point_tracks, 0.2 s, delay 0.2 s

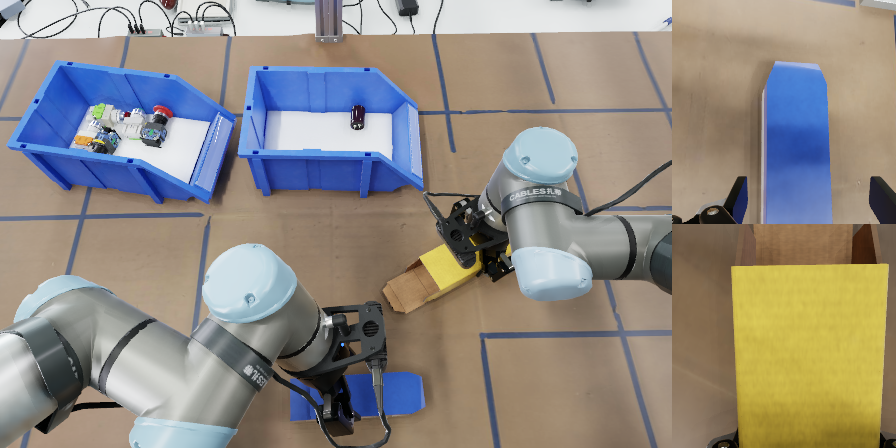R 238 58 806, -1 44 90, -47 -79 39, 68. L 22 229 635, 34 57 74, 4 78 -62, 84. Camera 771, 0 -44 -90
0: (490.7, 227.3, 0.698)
1: (484.3, 277.3, 0.789)
2: (455.3, 236.7, 0.823)
10: (320.4, 356.7, 0.546)
11: (354.3, 426.2, 0.603)
12: (349.7, 351.2, 0.667)

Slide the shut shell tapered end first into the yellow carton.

0: (490.7, 227.2, 0.698)
1: (481.2, 272.8, 0.792)
2: (458.3, 240.9, 0.819)
10: (319.5, 361.8, 0.568)
11: (352.7, 427.8, 0.625)
12: (348.0, 354.7, 0.690)
